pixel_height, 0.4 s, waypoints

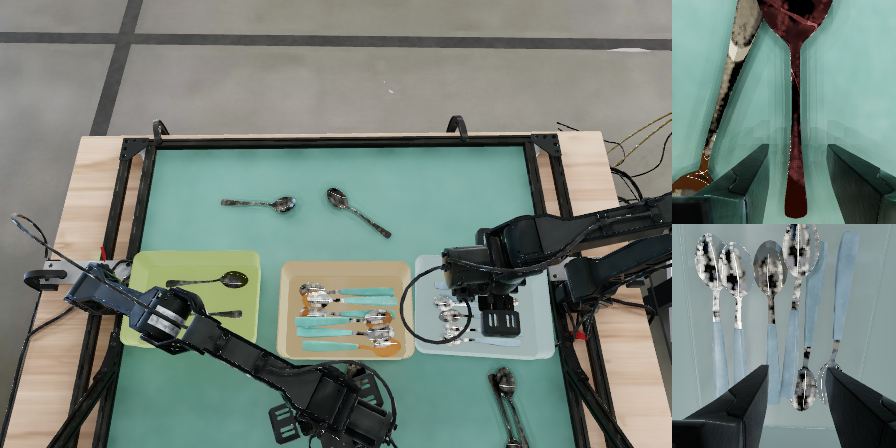R 257 913 275, 0 100 1, 5 -1 100, 29. L -36 986 78, 1 100 -1, -95 0 -33, 30. Camera 1016, -2 91 42, 100 2 0

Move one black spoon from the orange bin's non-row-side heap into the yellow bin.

R487294103500500500501 L328412011501500498499
